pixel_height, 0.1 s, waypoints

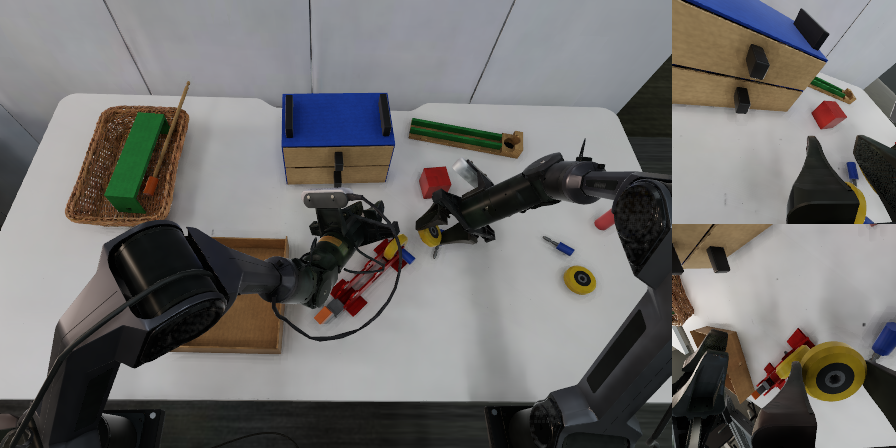R 208 665 348, -64 77 -2, 76 63 -15, 58. L 81 623 370, 47 37 80, 83 -50 -26, 36. Camera 733, 3 88 47, 100 -3 0

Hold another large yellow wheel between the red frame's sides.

R387195089482552542459 L368208110499500499501
